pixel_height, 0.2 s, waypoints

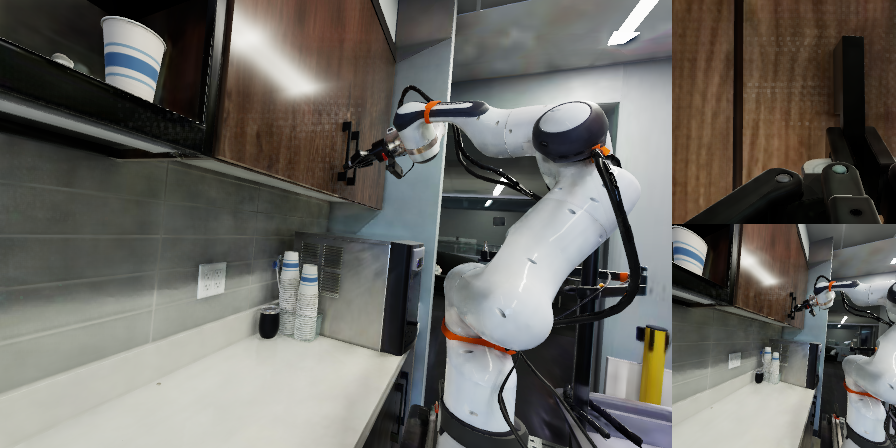R 21 -218 1038, -83 40 39, -43 -1 -90, 11. Camera 492, 0 -1 100, 100 -9 0

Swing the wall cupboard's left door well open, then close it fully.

R342167709501495498489
